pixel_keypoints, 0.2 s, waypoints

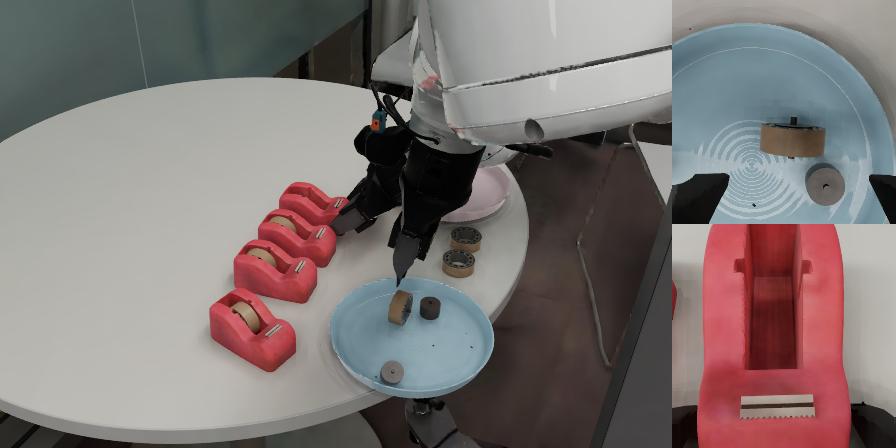R 2 -12 979, -66 44 60, 34 -54 77, 55. L 83 38 759, -15 77 62, 38 -53 76, 55. Camera 562, 0 -82 -57

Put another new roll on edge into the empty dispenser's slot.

R573405479502488482519450480 L601418500585521502563583498
